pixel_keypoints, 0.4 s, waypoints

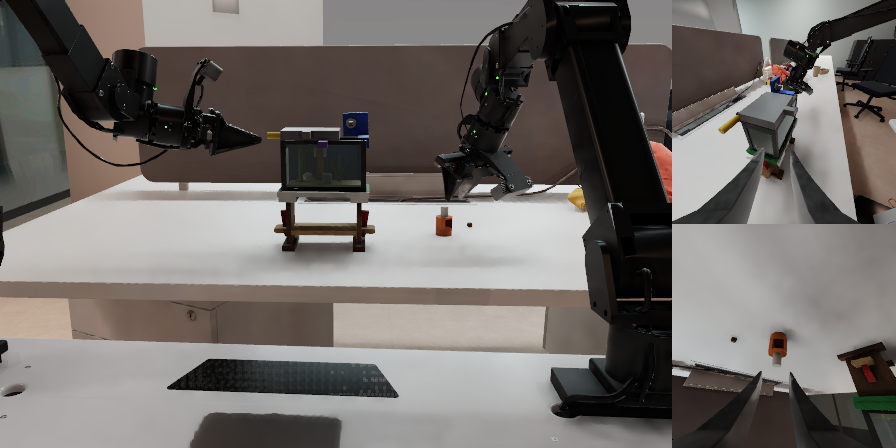R 205 -53 1019, -27 76 59, -81 15 -57, 30. L -129 -129 901, 93 10 34, 31 24 -92, 29. Camera 264, 0 -97 -23

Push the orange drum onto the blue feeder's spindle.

R639392527620474527599480525 L333353500418374498412369502
